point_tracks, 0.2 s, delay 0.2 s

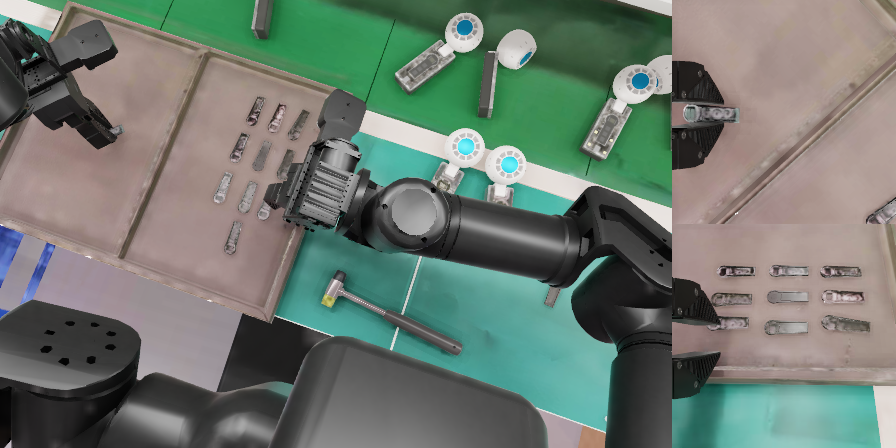R -76 -30 808, -31 5 95, 89 36 27, 26. L -383 -151 850, 3 19 98, 47 87 -18, 17. Camera 862, -1 -18 -98
0: (307.8, 196.8, 0.694)
1: (274.4, 199.2, 0.802)
2: (301.2, 210.1, 0.815)
10: (64.2, 101.5, 0.732)
11: (108.2, 142.0, 0.847)
12: (99.5, 123.2, 0.853)

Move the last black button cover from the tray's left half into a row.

0: (413.3, 224.7, 0.667)
1: (358.5, 219.7, 0.771)
2: (391.0, 233.2, 0.788)
10: (111.9, 150.5, 0.695)
11: (153.5, 178.9, 0.811)
12: (143.0, 170.4, 0.815)
